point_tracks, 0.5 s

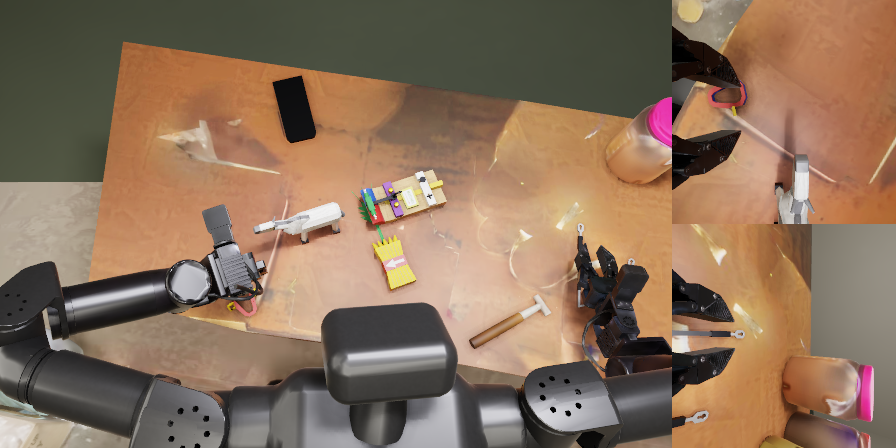R 605 64 1304, 13 -65 75, 99 15 -4, 32. L -203 116 1230, -6 15 99, 94 -32 11, 53. Camera 1315, 1 -32 -95
0: (603.7, 288.7, 1.214)
1: (580.9, 249.5, 1.305)
2: (603.2, 252.9, 1.303)
10: (238.6, 272.4, 1.112)
11: (260.4, 270.6, 1.234)
12: (229.0, 281.6, 1.226)

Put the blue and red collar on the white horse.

0: (603.8, 288.7, 1.214)
1: (581.0, 249.5, 1.305)
2: (603.3, 253.0, 1.303)
10: (234.7, 285.6, 1.133)
11: (254.6, 281.0, 1.256)
12: (224.8, 296.5, 1.245)
